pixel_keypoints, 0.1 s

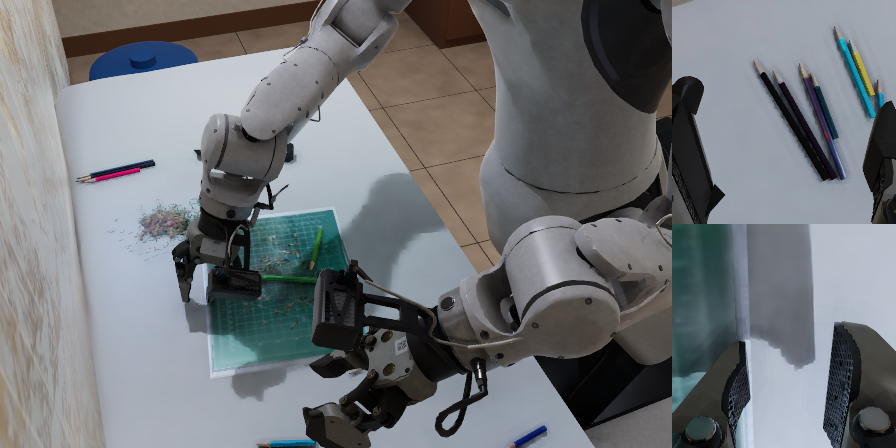R -206 104 1075, -33 85 40, -89 -15 -42, 33. L -14 166 690, -80 47 37, 0 -62 78, 64. Camera 814, 0 -74 -67

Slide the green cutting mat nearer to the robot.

R398498509395603510358597509 L591664533492710519488766561
